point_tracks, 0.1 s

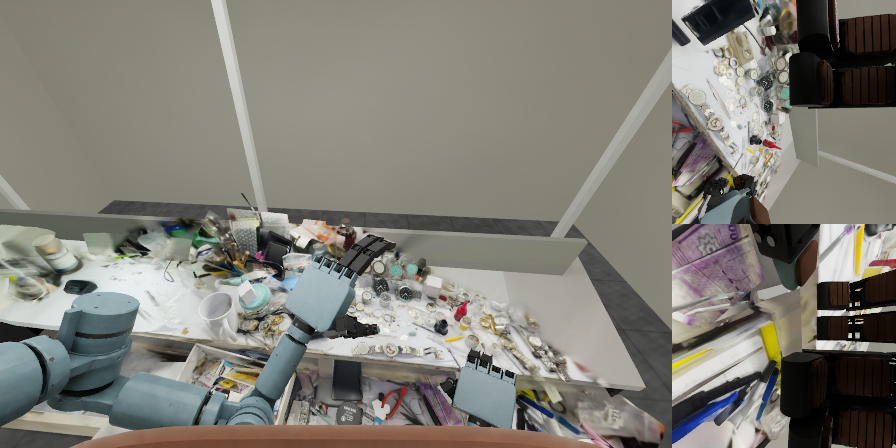R 348 386 698, 32 57 76, -74 65 -18, 17, tips -72 -79 102, -71 -104 107, -49 -117 107, -14 -81 61, 5 -92 53. L 68 145 552, 57 46 69, 18 -88 44, 146, tips -81 47 121, -117 209 88, -92 222 83, -12 83 62, 8 92 53. Base. Camera 744, -1 -78 -63
0: (476.6, 368.5, 0.607)
1: (478.0, 371.1, 0.702)
2: (468.4, 382.2, 0.695)
3: (-0.072, -0.079, 0.102)
4: (-0.071, -0.104, 0.107)
5: (-0.049, -0.117, 0.107)
6: (-0.014, -0.081, 0.061)
7: (0.005, -0.092, 0.053)
10: (335.9, 277.0, 0.470)
11: (374.8, 257.6, 0.588)
12: (364.2, 340.6, 0.516)
13: (-0.081, 0.047, 0.121)
14: (-0.117, 0.209, 0.088)
15: (-0.092, 0.222, 0.083)
16: (-0.012, 0.083, 0.062)
17: (0.008, 0.092, 0.053)
base: (0.000, 0.000, 0.000)

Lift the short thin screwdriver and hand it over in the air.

0: (476.5, 368.8, 0.608)
1: (478.0, 371.2, 0.703)
2: (468.2, 382.6, 0.696)
3: (-0.072, -0.080, 0.102)
5: (-0.049, -0.116, 0.106)
10: (335.9, 276.8, 0.469)
11: (374.8, 257.3, 0.588)
12: (364.2, 340.6, 0.515)
14: (-0.118, 0.209, 0.088)
16: (-0.012, 0.082, 0.061)
